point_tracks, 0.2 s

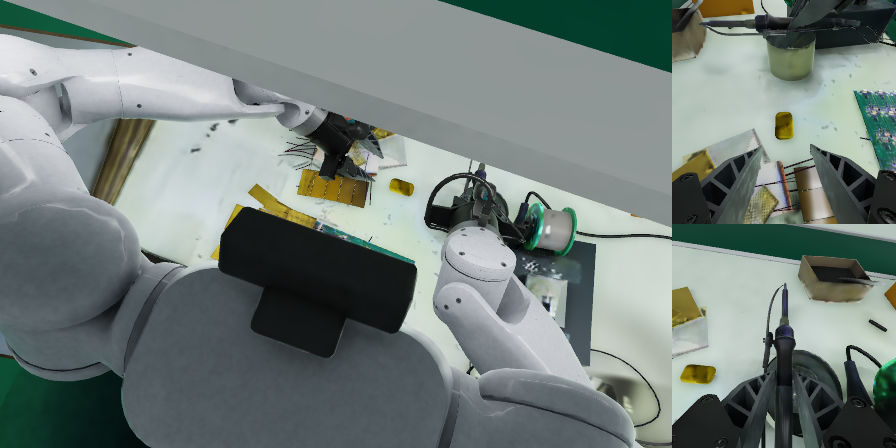R 224 -38 779, 28 -42 86, 95 25 -18, 17. L 63 -98 835, 66 42 62, -34 91 -25, 44. Camera 834, 0 -26 -96
0: (472.2, 233.4, 0.675)
1: (463.5, 197.9, 0.782)
2: (486.2, 203.4, 0.776)
10: (325.8, 129.6, 0.761)
11: (366.4, 183.6, 0.827)
12: (378.3, 151.2, 0.843)

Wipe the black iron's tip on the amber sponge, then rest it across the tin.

0: (472.5, 232.4, 0.676)
1: (470.9, 198.3, 0.780)
2: (483.3, 201.5, 0.776)
10: (324.5, 127.3, 0.758)
11: (365.6, 181.6, 0.824)
12: (377.6, 148.8, 0.840)
